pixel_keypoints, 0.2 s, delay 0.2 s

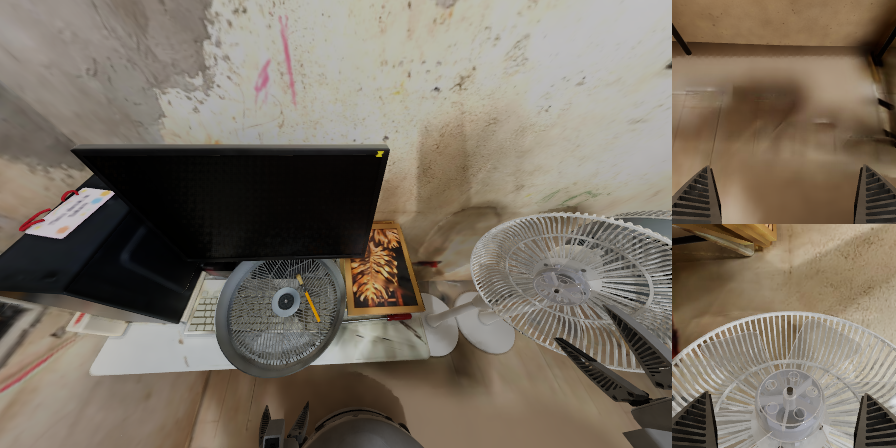R 514 214 388, 3 -56 82, 4 -82 -57, 119. L -157 596 607, -8 12 99, 100 -2 8, 119. Base. Camera 665, 3 -58 -81

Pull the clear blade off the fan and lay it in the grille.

R794714651708646608754592621 L444834500474772501428778499 B500500500
